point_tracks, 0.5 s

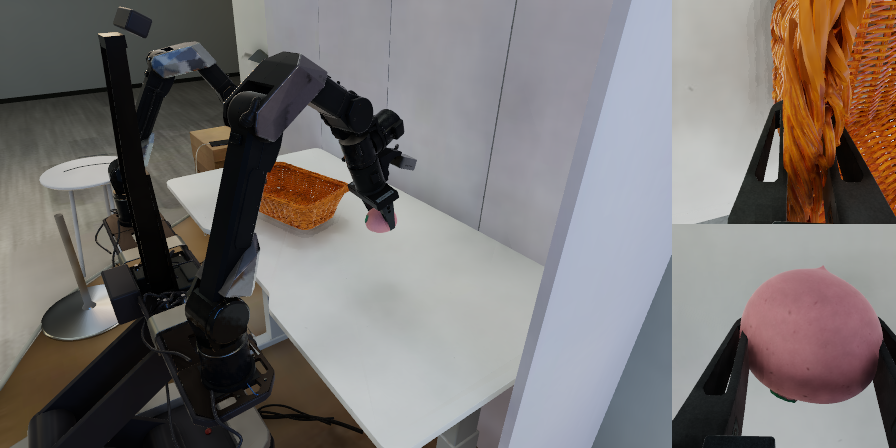R 94 -12 915, 32 73 61, 50 41 -76, 57. L -215 -127 1295, 34 93 16, 69 -13 -72, 18. Camera 581, -1 -88 -48
0: (365.5, 171.3, 0.843)
1: (371.2, 210.8, 0.945)
2: (393.2, 226.2, 0.886)
10: (245.9, 140.2, 1.275)
11: (265.2, 178.7, 1.281)
12: (257.8, 181.3, 1.308)

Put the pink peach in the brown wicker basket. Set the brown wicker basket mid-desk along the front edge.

0: (314.2, 153.7, 0.929)
1: (325.3, 193.6, 1.021)
2: (336.1, 198.7, 0.998)
10: (278.3, 154.1, 1.179)
11: (292.2, 197.9, 1.181)
12: (289.0, 198.6, 1.199)
